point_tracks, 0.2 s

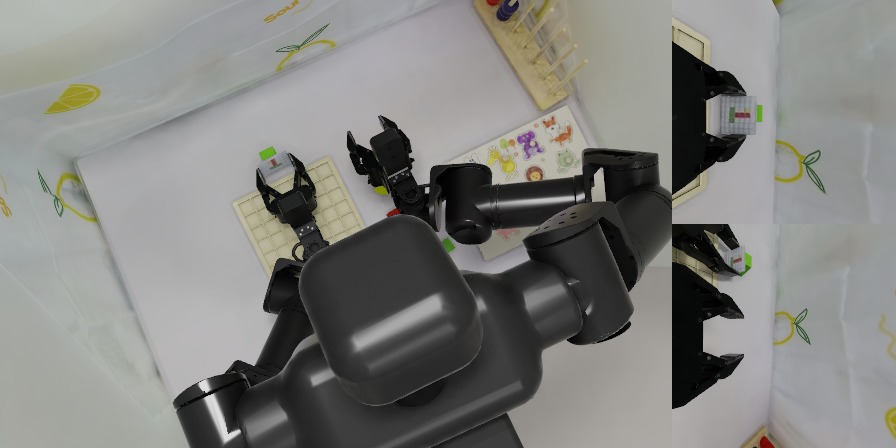R 59 -176 1341, -36 -71 60, 90 -45 1, 58. L -121 -116 1424, -42 -83 38, 90 -45 1, 62. Camera 1453, 0 -4 -100
0: (393.2, 172.8, 1.269)
1: (348.6, 139.6, 1.341)
2: (385.5, 121.3, 1.342)
10: (299.6, 215.5, 1.379)
11: (294.1, 157.1, 1.424)
12: (257.4, 175.3, 1.423)

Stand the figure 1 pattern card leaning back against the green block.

0: (393.2, 172.8, 1.269)
1: (348.6, 139.6, 1.341)
2: (385.7, 121.2, 1.342)
10: (299.7, 215.3, 1.379)
11: (292.9, 157.6, 1.424)
12: (258.8, 174.5, 1.423)
